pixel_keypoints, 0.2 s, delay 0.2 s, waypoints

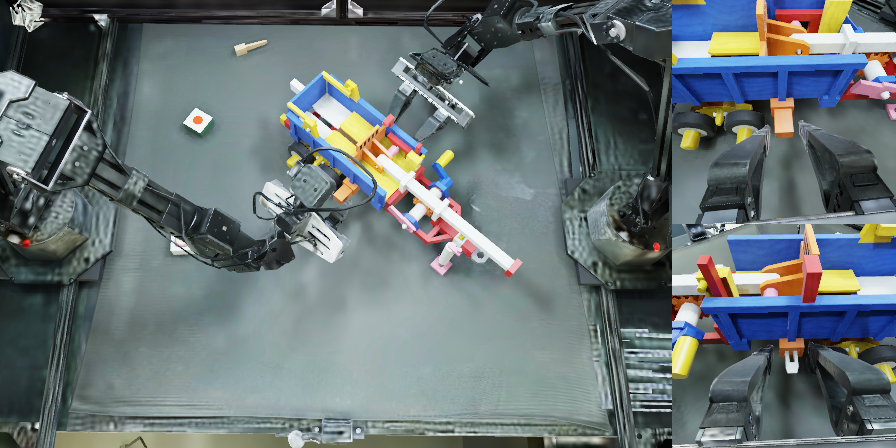R 101 -139 1040, -62 77 16, -74 -64 23, 33. L 2 -39 1006, 59 -40 70, 74 62 -26, 28. Camera 993, 0 -35 -93

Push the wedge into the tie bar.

R607288500572388500550362499 L438509465498473469480449467
